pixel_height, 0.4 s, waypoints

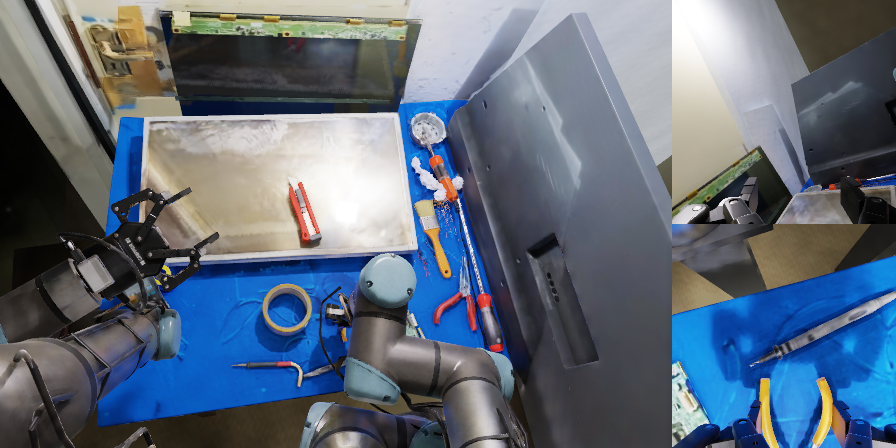R 141 952 200, 0 100 0, -99 0 12, 60. L -126 675 301, 80 0 60, 54 43 -72, 70. Camera 975, 9 91 40, 99 -10 0

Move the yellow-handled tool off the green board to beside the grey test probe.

R354328013500498500490 L201214300500500500501
